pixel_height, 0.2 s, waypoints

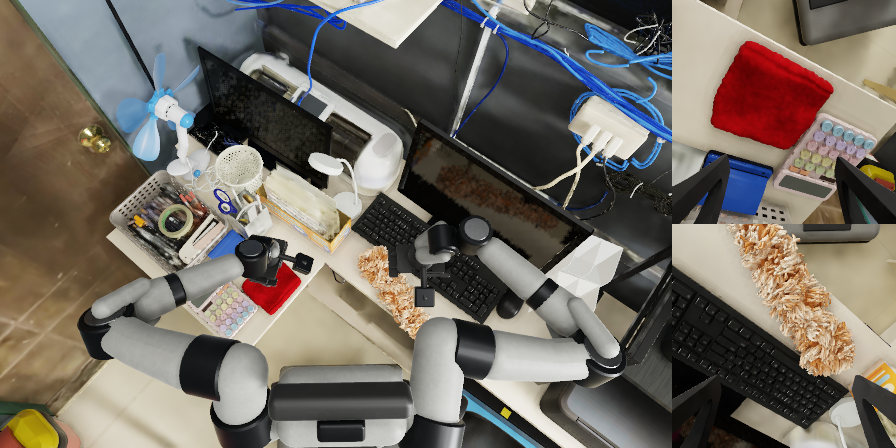R 170 1043 338, 0 100 -1, -100 0 0, 89. L -185 1119 365, -5 99 -9, -21 -10 -97, 71. Camera 1270, -1 91 41, 100 2 0

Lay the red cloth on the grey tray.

R415271228500500500499 L279268107488528504487
